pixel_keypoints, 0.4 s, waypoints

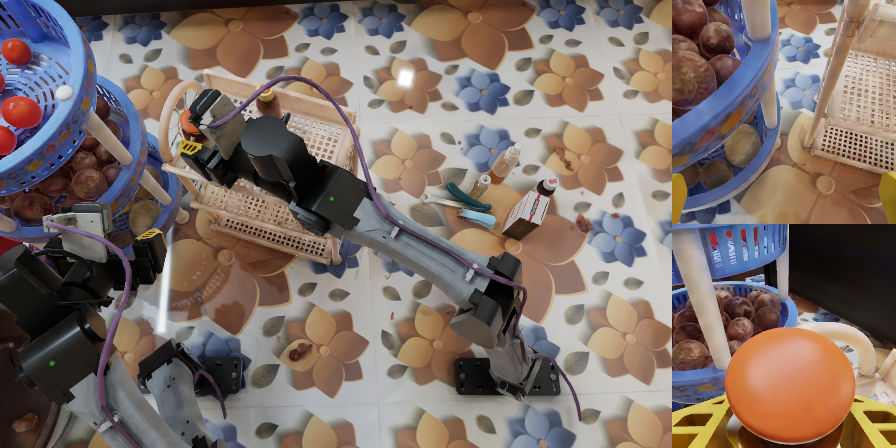R -201 -135 695, -82 -45 37, 55 -79 27, 44. L -328 16 717, 4 -60 80, 100 1 -3, 93. Camera 987, 0 -33 -94

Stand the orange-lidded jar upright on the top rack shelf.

R430418503355389500381346498 L249600500
